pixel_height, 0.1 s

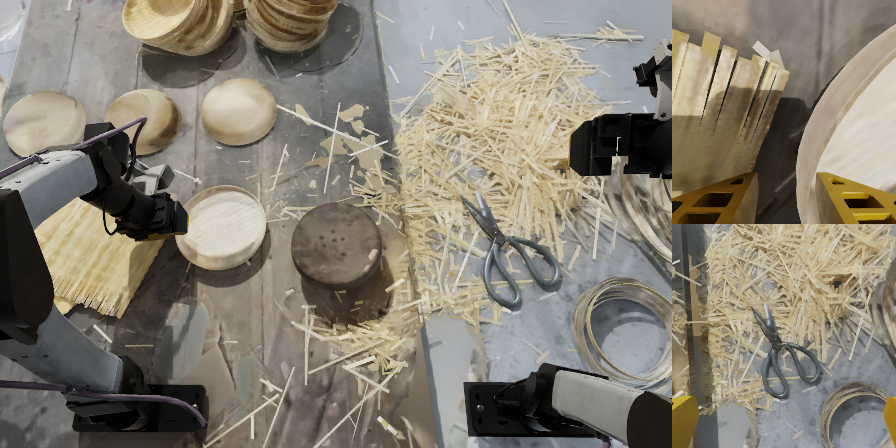R 337 480 301, -1 87 49, 100 1 0, 94. L -313 772 325, 29 96 1, 95 -29 8, 28. Camera 801, -2 92 40, 100 2 0

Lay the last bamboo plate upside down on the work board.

R626151321500500500500 L177231026499502497472
